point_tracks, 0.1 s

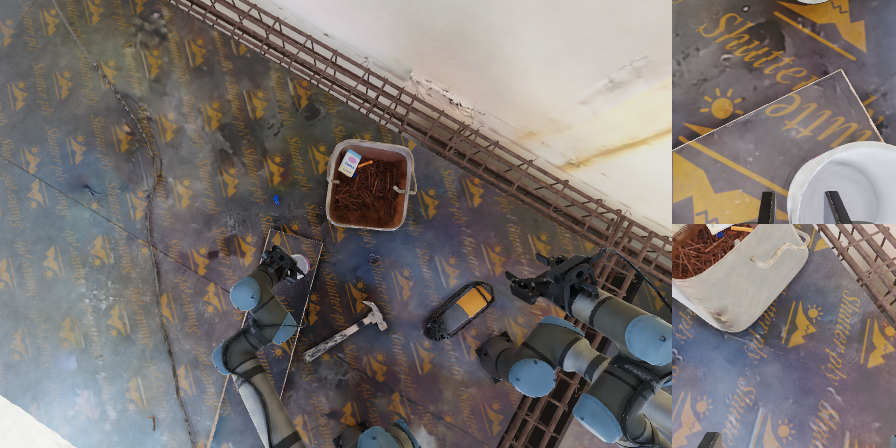R 469 104 854, -26 -34 90, 87 -49 6, 87. L -160 121 1141, 25 -20 95, 75 66 -6, 29. Camera 1281, 0 -9 -100
0: (562.6, 289.7, 0.745)
1: (503.7, 275.7, 0.850)
2: (539.1, 254.6, 0.857)
10: (273.7, 271.4, 1.027)
11: (294.1, 264.5, 1.140)
12: (283.2, 254.9, 1.143)

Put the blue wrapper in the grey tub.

0: (562.6, 289.7, 0.745)
1: (503.6, 275.7, 0.850)
2: (539.2, 254.5, 0.857)
10: (271.7, 272.7, 1.010)
11: (292.5, 265.6, 1.123)
12: (281.5, 255.8, 1.125)
